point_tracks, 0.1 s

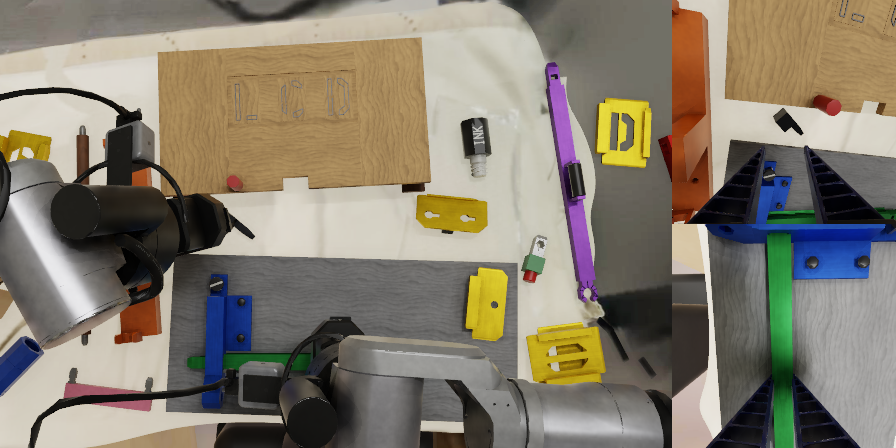R -11 167 726, -21 10 97, 0 -100 10, 19. L -150 4 692, 18 -10 98, 95 -25 -20, 41. Camera 749, 3 -10 -100
0: (350.9, 377.5, 0.609)
1: (327.3, 378.8, 0.724)
2: (327.2, 345.9, 0.728)
10: (156.9, 239.7, 0.574)
11: (230.3, 220.5, 0.686)
12: (182.4, 233.6, 0.698)

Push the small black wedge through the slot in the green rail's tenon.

0: (351.0, 377.6, 0.609)
1: (327.2, 377.1, 0.724)
2: (327.2, 347.6, 0.727)
10: (155.4, 237.6, 0.574)
11: (227.6, 213.2, 0.685)
12: (182.7, 235.4, 0.698)
